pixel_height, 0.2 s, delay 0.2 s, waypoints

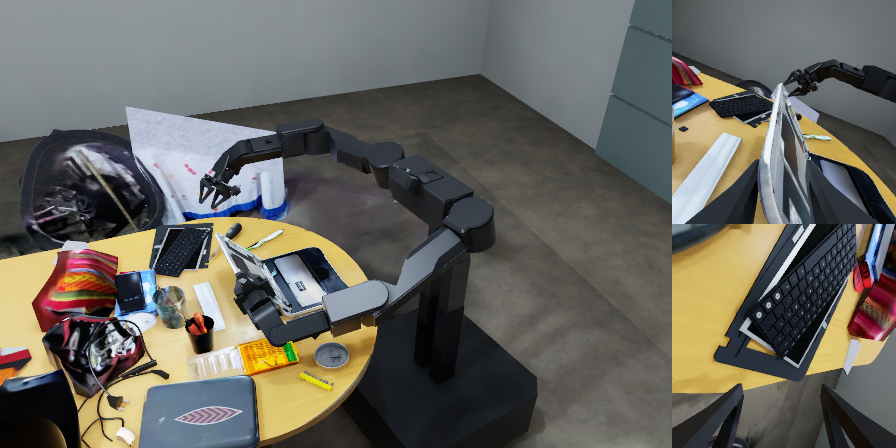R -452 1178 1851, -49 72 -50, -51 -70 -50, 59. L -254 1101 1340, -44 0 90, 84 -35 42, 35. Base. Camera 1272, 0 56 83, 100 0 0

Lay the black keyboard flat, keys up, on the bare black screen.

R208204092501500499501 L245279172500500501501 B500500500
